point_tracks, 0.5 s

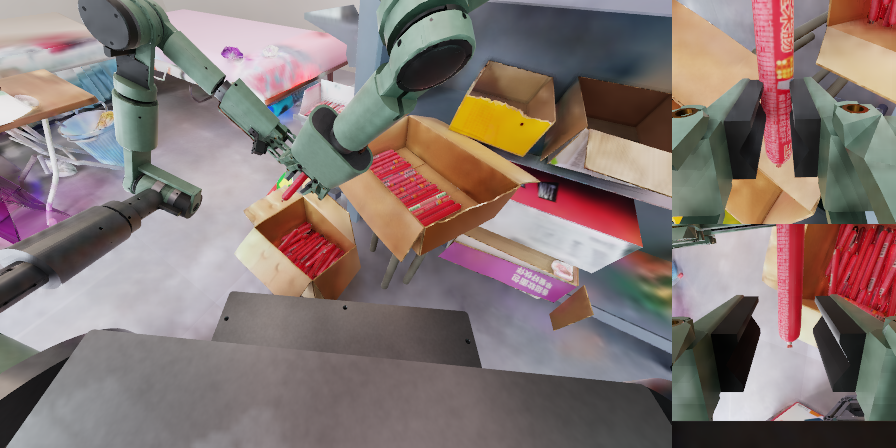R -75 -86 463, -43 11 89, 71 65 27, 30. L -73 -133 524, 66 56 50, -58 -4 82, 13. Base. Head 5 52. Camera 876, 0 -62 -79
0: (321.2, 160.3, 0.355)
1: (289.5, 172.7, 0.456)
2: (308.0, 189.8, 0.469)
10: (260.8, 125.5, 0.464)
11: (300.9, 167.1, 0.537)
12: (307.5, 164.7, 0.510)
base: (0.000, 0.000, 0.000)
head: (0.087, 0.906)

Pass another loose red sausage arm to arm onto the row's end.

0: (313.2, 169.6, 0.392)
1: (291.0, 183.9, 0.497)
2: (298.0, 190.2, 0.502)
10: (260.8, 125.4, 0.464)
11: (302.1, 166.6, 0.532)
12: (306.2, 165.2, 0.515)
head: (0.085, 0.904)
